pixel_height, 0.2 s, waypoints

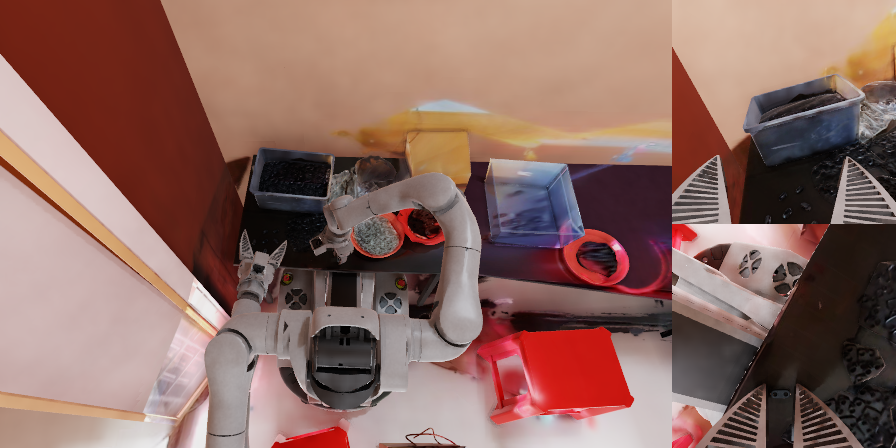R 10 1368 571, 0 100 0, -43 0 90, 25. L -225 1181 558, 4 38 93, 95 28 -16, 119. Camera 1383, 0 89 46, 100 0 0

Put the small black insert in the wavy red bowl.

R339258015500499500501 L265239202500500500499
